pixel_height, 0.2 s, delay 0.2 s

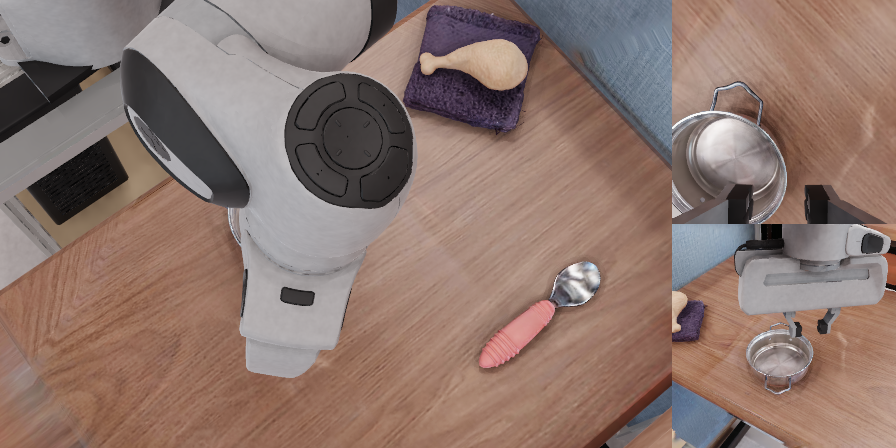R -41 718 227, -17 98 10, -13 8 -99, 30. Camera 780, 0 94 33, 100 0 0

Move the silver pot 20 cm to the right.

R285257060500499500501
